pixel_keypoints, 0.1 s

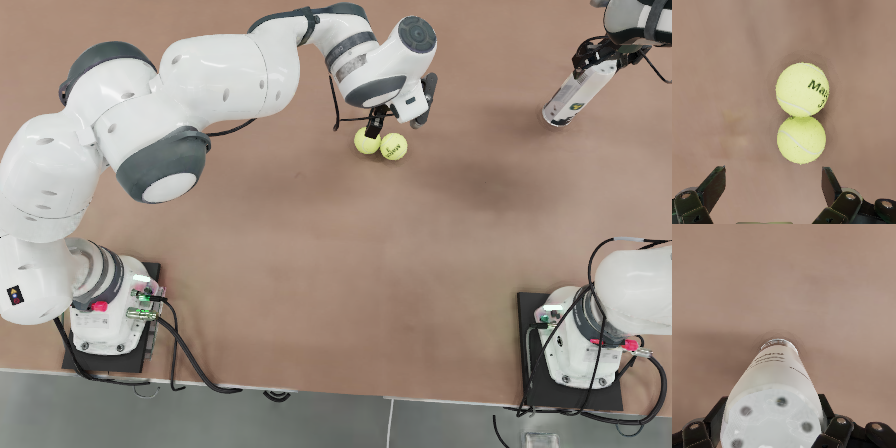R 590 -343 1043, 1 31 95, 99 -11 3, 76. L 90 -258 1088, -12 14 98, -25 95 -17, 85. Camera 1071, 1 -31 -95

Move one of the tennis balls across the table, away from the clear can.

R788230513743284512767281512 L544311498531378495538318500
